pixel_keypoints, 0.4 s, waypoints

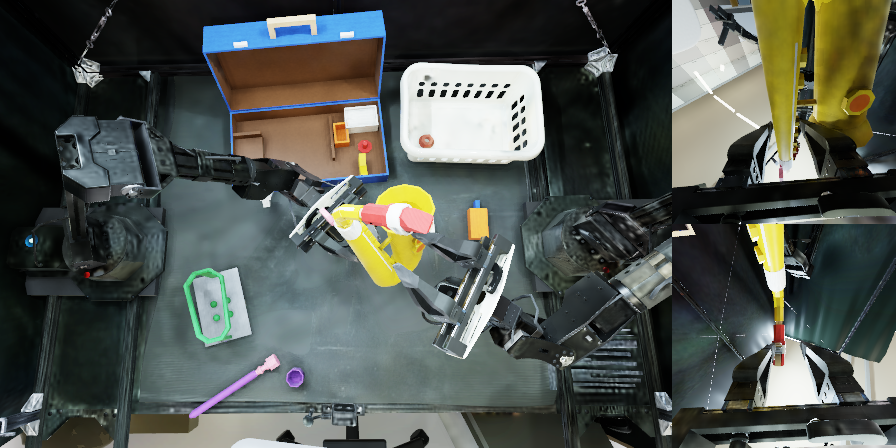R 86 33 470, -84 -52 -14, -48 84 -26, 37. L 43 34 638, 63 56 -53, 70 -71 8, 39. Camera 860, -2 -22 -98

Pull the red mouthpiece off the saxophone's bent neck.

R656617498583511496563570500 L479475507530532506521545510
